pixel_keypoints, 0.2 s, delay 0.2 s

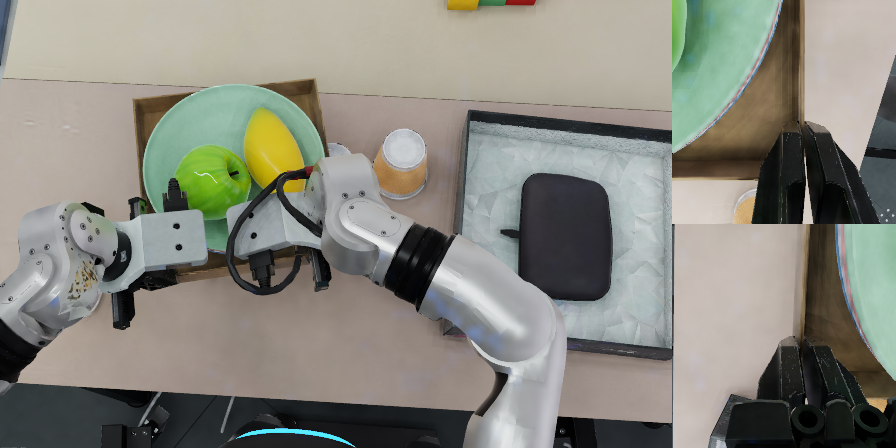R -20 32 819, -14 38 91, -17 -92 36, 3. L -168 55 807, 36 26 90, 16 93 -33, 3. Camera 911, 0 -30 -95

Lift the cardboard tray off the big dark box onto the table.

R450470523443546524441522521 L226542529303590528301566526
